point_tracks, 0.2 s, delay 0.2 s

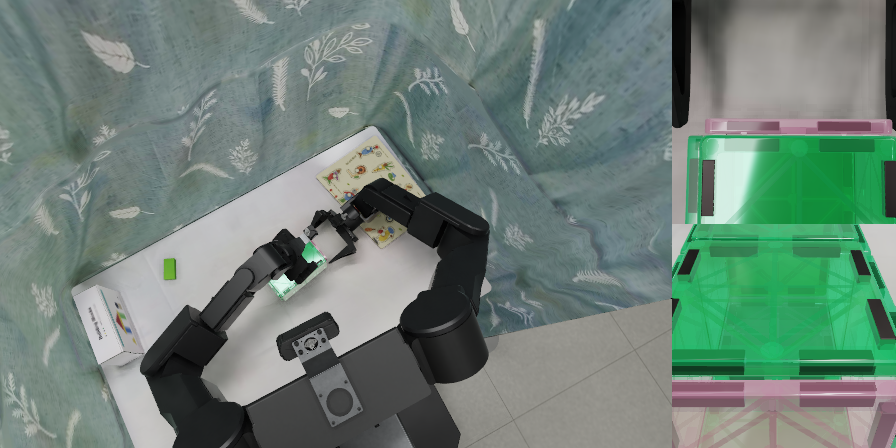R -42 60 1276, -74 66 7, -64 -74 22, 99. L -84 76 1213, 39 -6 92, 64 73 -22, 82. Camera 1291, 0 -30 -96
0: (353.5, 216.9, 1.268)
1: (334.4, 262.9, 1.263)
2: (306.7, 230.0, 1.289)
10: (280.2, 259.2, 1.103)
11: (315.7, 268.2, 1.202)
12: (291.1, 238.7, 1.224)

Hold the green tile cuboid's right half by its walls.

0: (347.5, 223.4, 1.269)
1: (328.7, 269.5, 1.261)
2: (300.7, 236.7, 1.287)
10: (281.7, 262.1, 1.113)
11: (316.8, 271.4, 1.212)
12: (292.5, 241.7, 1.235)
